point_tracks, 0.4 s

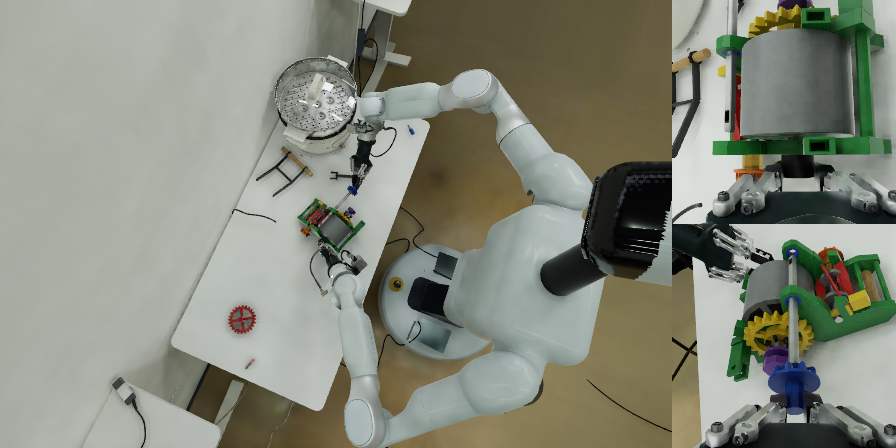R 73 -133 1315, -19 89 42, -62 -44 65, 16. L -52 72 1302, -31 -44 84, 54 65 53, 27. Camera 1336, 0 -23 -97
0: (362.6, 157.5, 1.265)
1: (358.6, 190.3, 1.304)
2: (352.4, 186.7, 1.327)
10: (331.5, 260.4, 1.200)
11: (325.4, 247.4, 1.314)
12: (318.3, 239.5, 1.289)

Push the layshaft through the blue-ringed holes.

0: (360.4, 159.8, 1.264)
1: (355.2, 191.8, 1.307)
2: (351.7, 189.8, 1.320)
10: (331.5, 260.4, 1.200)
11: (323.4, 245.2, 1.307)
12: (320.3, 241.9, 1.296)
